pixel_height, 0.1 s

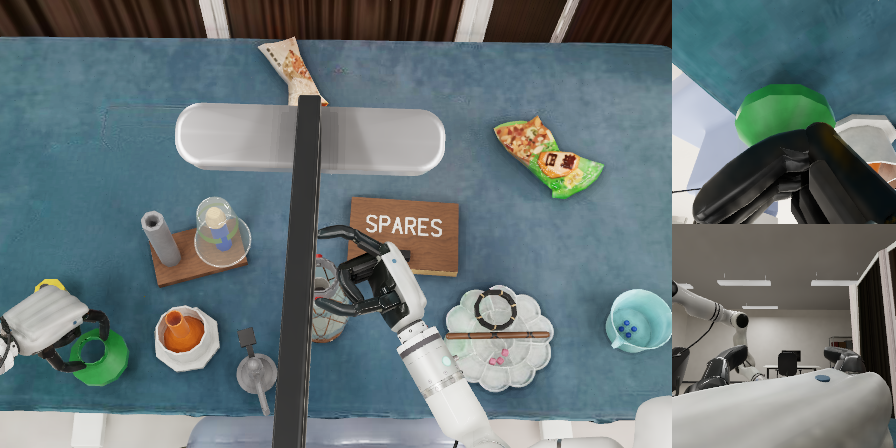R -17 891 345, -87 -50 -1, -1 -1 100, 79, tips -1 83 135, -11 152 147, -18 70 92, -34 75 80, -51 77 69. L -364 1130 307, 42 87 -27, 54 0 84, 41, tips -1 94 123, 16 131 147, 20 69 88, 37 74 78, 53 77 69. Camera 1209, 0 91 42, 100 0 0

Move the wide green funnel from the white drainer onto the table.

R322270318500500500506t500500500i500500500 L089352069499498500482t500500500i500500500
